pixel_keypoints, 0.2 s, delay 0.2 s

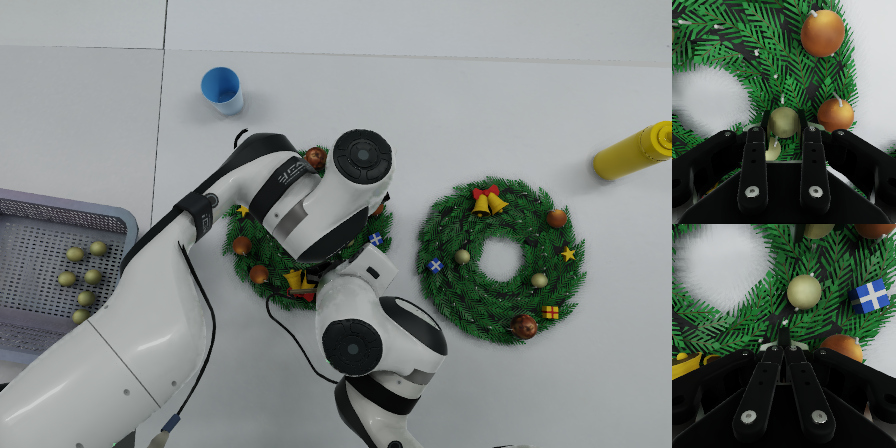R 7 73 832, -4 -21 98, 100 -5 3, 0. L 25 -22 825, -1 16 99, 95 -30 6, 28. Camera 867, 1 -15 -99

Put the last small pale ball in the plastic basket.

R510588519499559516513557516 L516454443524471451501481452
